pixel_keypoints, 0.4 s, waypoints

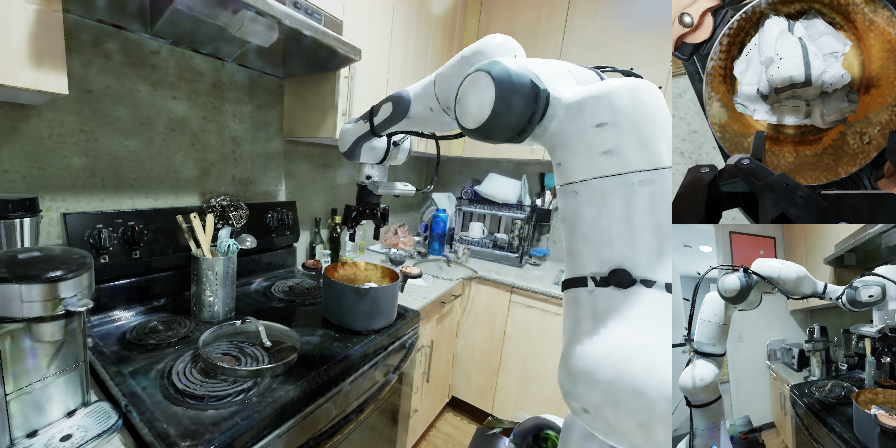R 81 49 947, -9 98 17, -82 2 -57, 87. Camera 432, 6 -98 -17

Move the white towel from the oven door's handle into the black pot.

R533458499545519500514524496
